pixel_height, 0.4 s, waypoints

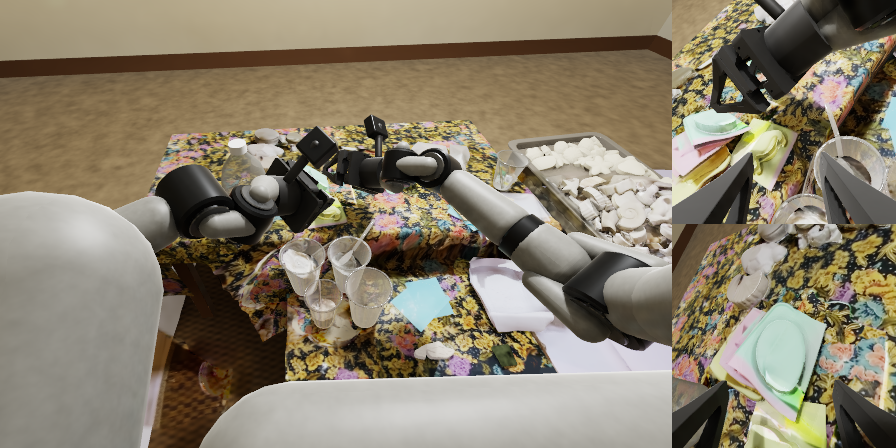R 11 441 572, -65 48 59, 75 55 37, 66. L -22 372 428, 53 53 66, 65 25 -72, 42. Base. Camera 631, 1 72 69, 100 -1 0

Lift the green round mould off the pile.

R329178162499502499501 L321194258500500500500 B500500500
